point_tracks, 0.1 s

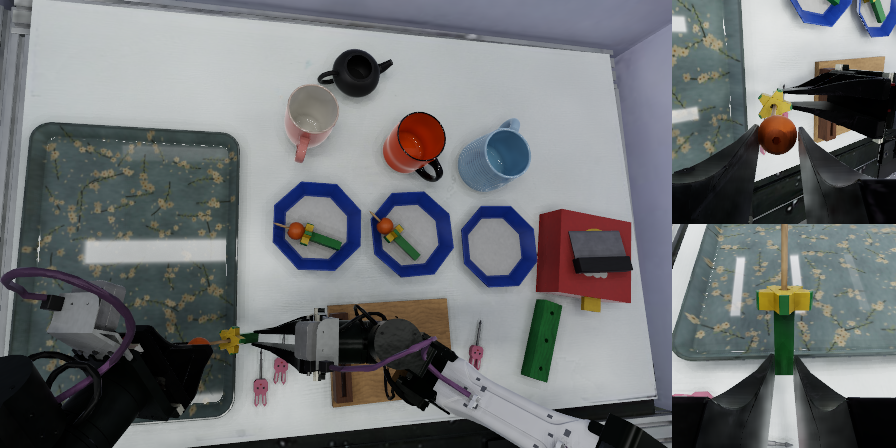R -106 163 603, -100 -3 -6, 2 -99 16, 13. L -168 144 491, 30 -49 82, 91 -9 -39, 28. Camera 708, 21 -15 -97
0: (345.4, 339.1, 0.610)
1: (261.0, 350.2, 0.600)
2: (262.1, 326.3, 0.606)
10: (115.5, 442.4, 0.392)
11: (207.2, 348.7, 0.481)
12: (175.1, 347.8, 0.500)

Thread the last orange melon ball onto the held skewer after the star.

0: (345.4, 339.1, 0.610)
1: (261.3, 345.5, 0.602)
2: (261.9, 331.0, 0.605)
10: (113.0, 438.7, 0.393)
11: (198.9, 344.2, 0.485)
12: (174.8, 343.8, 0.498)
